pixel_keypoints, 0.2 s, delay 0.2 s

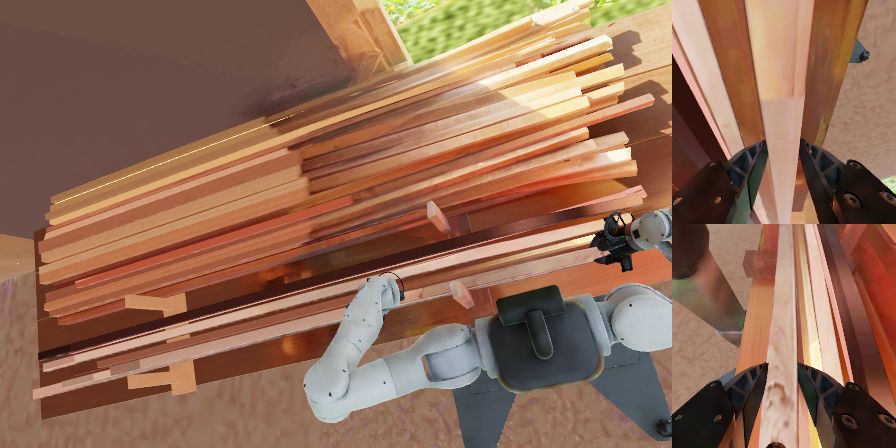R 716 78 1448, -22 31 92, -20 -94 27, 31. L 114 255 1641, 2 28 96, 20 94 -28, 31. Camera 1708, -35 -20 -92

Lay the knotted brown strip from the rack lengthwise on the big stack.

R792523489761547493759536487 L537613491536626494535617489
